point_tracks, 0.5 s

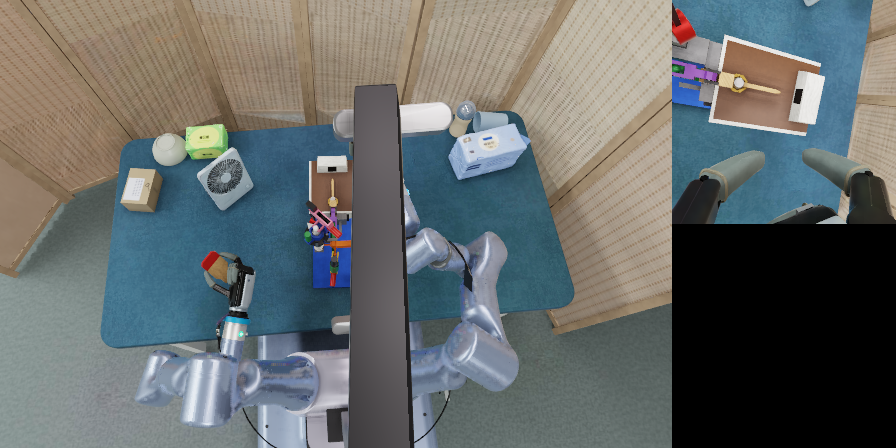R 44 -146 993, -31 11 94, -22 -97 4, 27, tips 3 74 131, 5 124 138, -7 87 84, -25 86 81, -44 91 80. L -319 106 1124, -78 -62 -7, 56 -75 35, 51, tips -1 58 137, 0 130 146, 11 83 87, 29 84 82, 48 90 80. Camera 1253, -1 -37 -93
0: (375.5, 146.3, 0.880)
1: (357.1, 170.8, 0.992)
2: (352.6, 151.3, 0.994)
3: (0.003, 0.074, 0.131)
4: (0.005, 0.124, 0.138)
5: (-0.007, 0.087, 0.084)
6: (-0.025, 0.086, 0.081)
7: (-0.044, 0.091, 0.080)
10: (251.3, 291.9, 1.133)
11: (223.7, 253.9, 1.137)
12: (206.0, 275.0, 1.112)
13: (-0.001, 0.058, 0.137)
14: (0.000, 0.130, 0.146)
15: (0.011, 0.083, 0.087)
16: (0.029, 0.084, 0.082)
17: (0.048, 0.090, 0.080)

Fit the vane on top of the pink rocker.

0: (335.6, 144.0, 0.860)
1: (324.6, 169.9, 0.972)
2: (318.4, 154.6, 0.975)
3: (0.003, 0.076, 0.130)
4: (0.005, 0.121, 0.137)
10: (255.6, 283.1, 1.141)
11: (226.5, 248.5, 1.116)
12: (221.0, 253.9, 1.108)
14: (0.000, 0.130, 0.145)
